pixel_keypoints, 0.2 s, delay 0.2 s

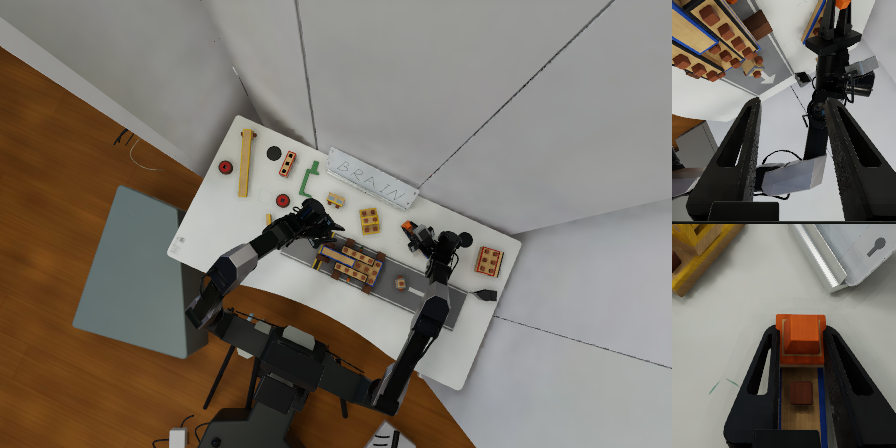R 268 11 1405, -53 -63 57, 79 -61 6, 31. L 4 34 1230, 71 15 69, 54 -74 -39, 45. Camera 1430, 0 -11 -99

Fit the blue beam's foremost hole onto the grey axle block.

R593536501570507502574502500 L474507500508502498495528501
